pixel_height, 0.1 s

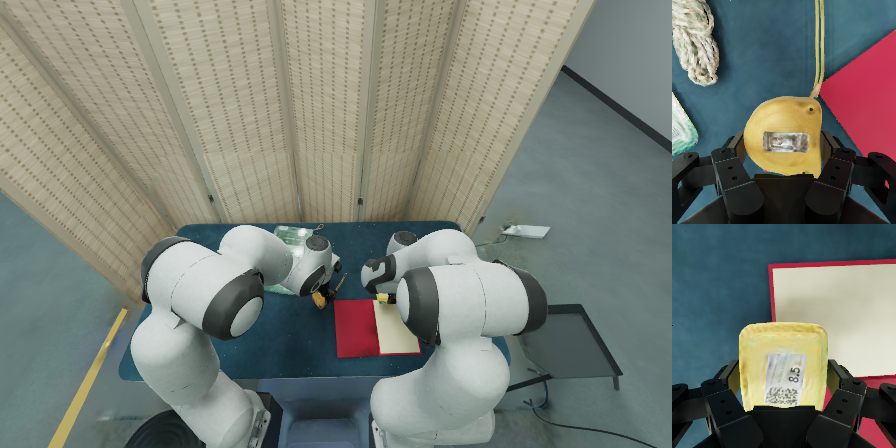R 206 993 515, -1 100 -2, -1 -2 -100, 72. L -58 1000 503, -2 100 -1, 83 1 -56, 63. Camera 1077, 0 76 65, 100 0 0

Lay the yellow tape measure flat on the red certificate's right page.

R395301087502501500460 L323298089502499499460
